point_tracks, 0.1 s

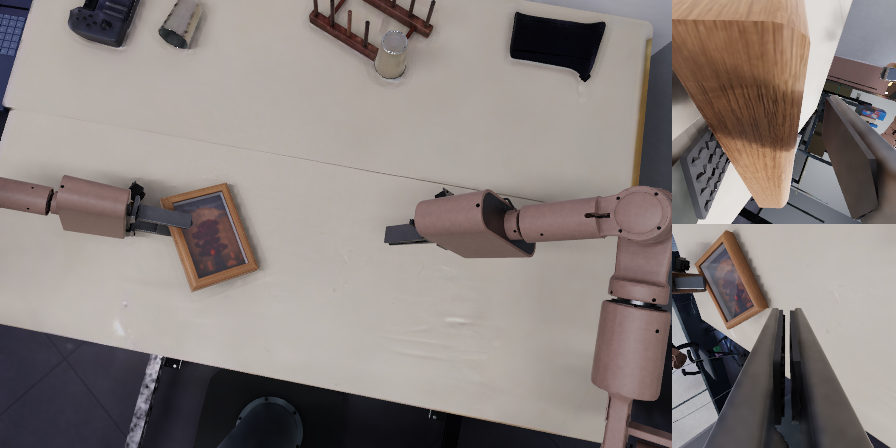R 88 17 740, -71 9 70, 68 31 66, 2. L -267 3 847, 92 19 34, 38 -32 -87, 45. Camera 895, -1 -17 -99
0: (466.3, 229.1, 0.656)
1: (390.3, 233.3, 0.732)
2: (399.1, 237.5, 0.747)
10: (106.2, 211.9, 0.806)
11: (183.5, 219.8, 0.819)
12: (179.4, 231.5, 0.875)

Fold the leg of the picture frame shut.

0: (466.2, 229.1, 0.656)
1: (390.3, 233.4, 0.733)
2: (398.9, 237.5, 0.747)
10: (106.8, 213.3, 0.803)
11: (186.5, 220.4, 0.805)
12: (177.3, 235.3, 0.893)
